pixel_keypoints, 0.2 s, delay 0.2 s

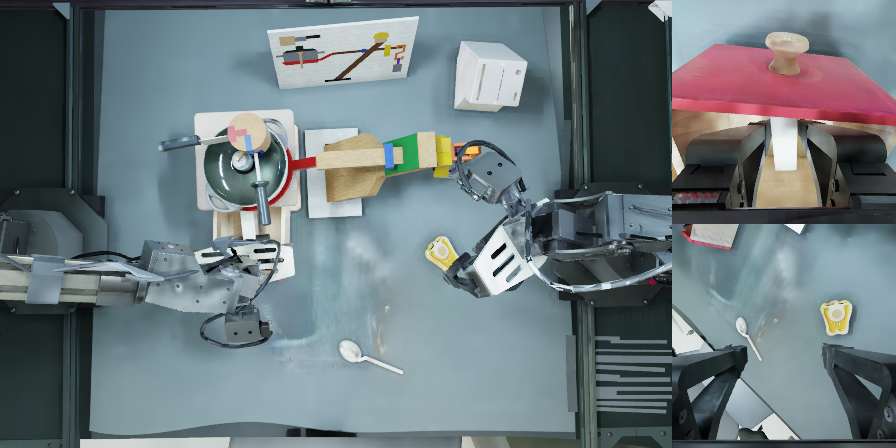R 171 52 660, -43 22 88, 73 -49 48, 60. L -137 31 798, -4 -18 98, -100 8 -3, 20. Camera 848, 1 -5 -100

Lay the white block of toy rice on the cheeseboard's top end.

R684532475600586482635543478 L403561486409532488421531488
